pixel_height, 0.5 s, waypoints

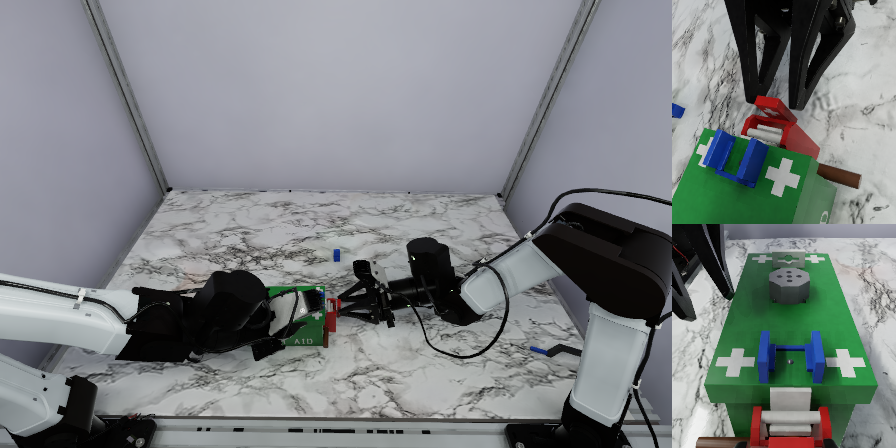R 24 546 396, -96 26 -4, -4 1 100, 30. L -62 518 345, 63 58 52, 34 40 -85, 23. Camera 643, 1 65 76, 100 -1 0

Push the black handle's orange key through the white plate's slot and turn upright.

R354302102500501500501 L298318125500500500501
